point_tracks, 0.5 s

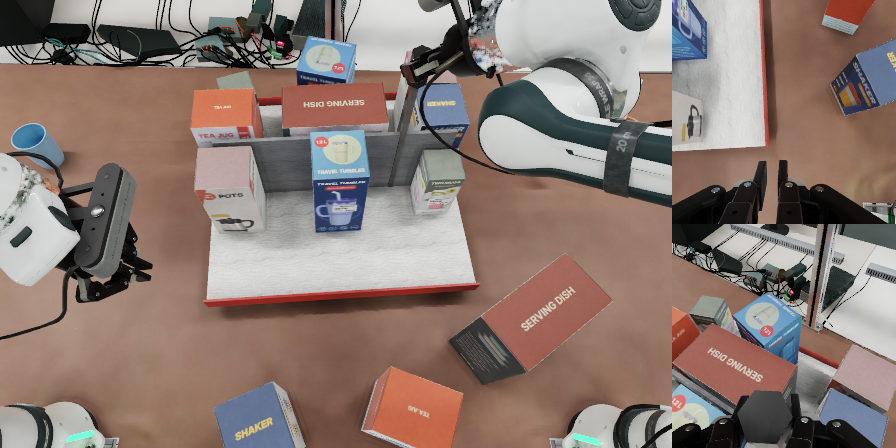R 134 -265 697, -40 -17 90, 82 -51 27, 39. L -276 66 591, 26 42 87, 2 90 -43, 14. Camera 926, 2 -44 -90
0: (464.8, 50.2, 0.589)
1: (402.5, 72.2, 0.689)
2: (429.6, 58.0, 0.705)
10: (71.4, 237.9, 0.487)
11: (138.2, 282.3, 0.584)
12: (142.7, 259.6, 0.598)

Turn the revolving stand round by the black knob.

0: (466.0, 53.2, 0.590)
1: (403.7, 74.8, 0.690)
2: (430.7, 60.6, 0.706)
10: (71.7, 238.1, 0.486)
11: (138.7, 282.8, 0.583)
12: (143.2, 260.1, 0.598)
